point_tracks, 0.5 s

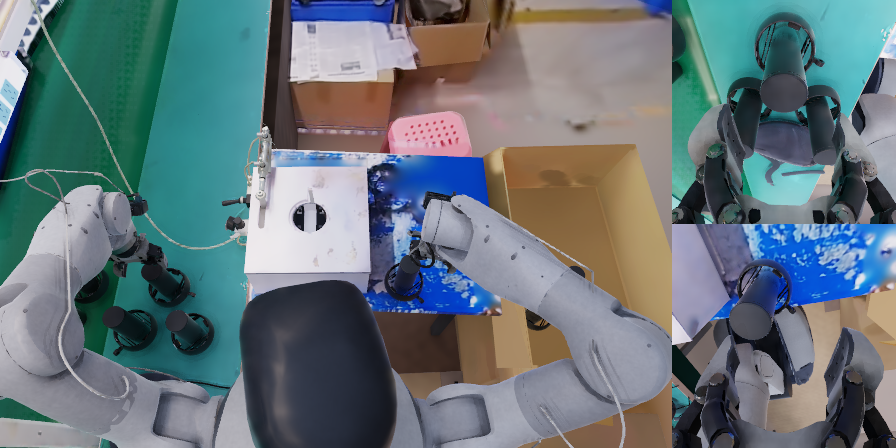R 214 77 1034, 4 29 96, 97 20 -10, 81. L -425 93 1035, 1 45 89, 100 -8 2, 82. Camera 1181, -1 -44 -90
0: (440.7, 245.0, 0.920)
1: (409.0, 253.4, 1.040)
2: (453.8, 262.9, 1.029)
10: (124.2, 243.7, 0.928)
11: (169.7, 263.8, 1.036)
12: (123.9, 267.4, 1.034)

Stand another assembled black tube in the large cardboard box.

0: (418.6, 244.9, 0.933)
1: (389.9, 254.2, 1.053)
2: (434.7, 261.3, 1.043)
10: (124.3, 243.8, 0.928)
11: (169.7, 263.9, 1.036)
12: (124.1, 267.4, 1.034)
